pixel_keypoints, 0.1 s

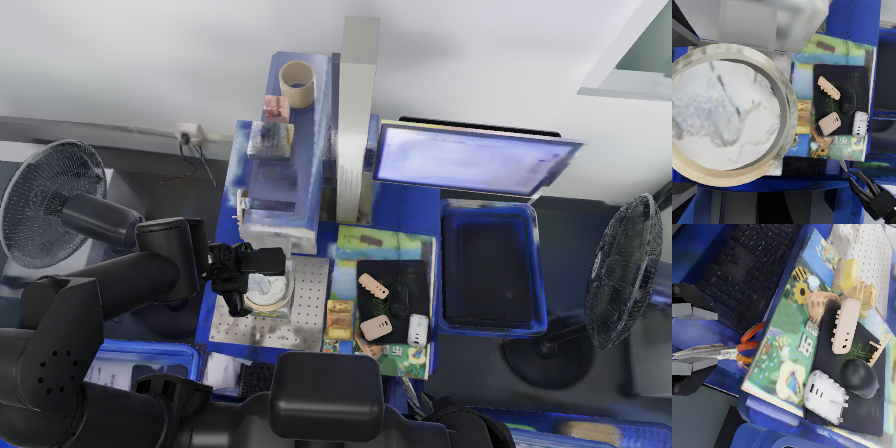R 216 471 1279, -38 -30 87, 90 -34 27, 35. L -177 128 1017, 25 35 90, 0 93 -36, 107. Camera 1362, 1 -36 -93

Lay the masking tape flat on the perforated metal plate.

R609819481571781481592764483 L392568500417634501421550499
